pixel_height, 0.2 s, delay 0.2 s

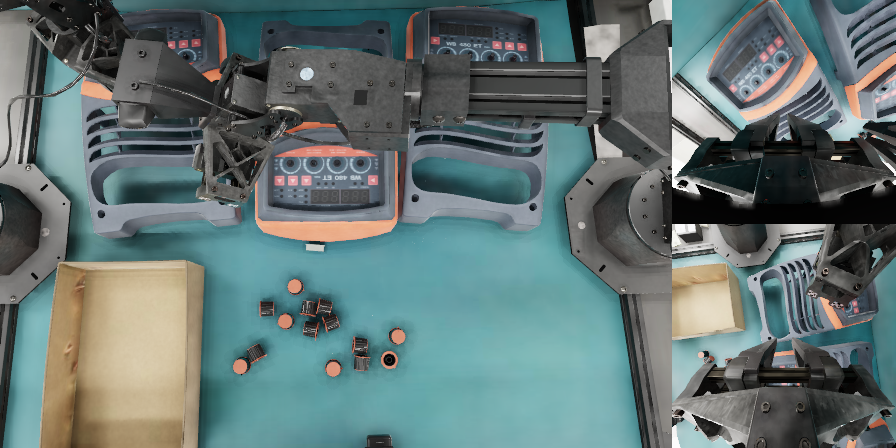R -139 514 196, -52 85 7, 12 0 99, 25. L -252 534 289, 3 100 4, 85 0 -53, 8. Camera 675, 1 98 20, 100 -1 0

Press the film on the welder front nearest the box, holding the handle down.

R183176139500493506486 L130046141500509500492
